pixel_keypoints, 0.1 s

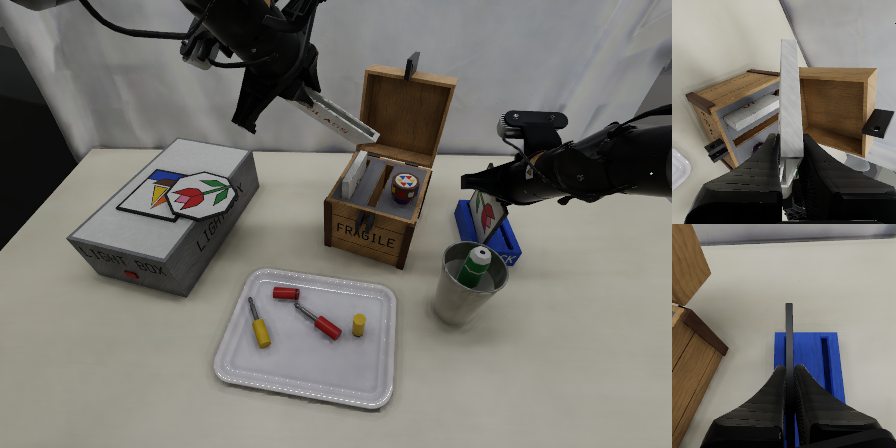R 268 -60 539, 2 1 100, 100 4 -2, 5. L -38 -166 409, 34 13 93, 49 -87 -6, 12. Camera 492, 1 -68 -73

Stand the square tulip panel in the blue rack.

R701424519653447514665448514 L415203500474293501466314499
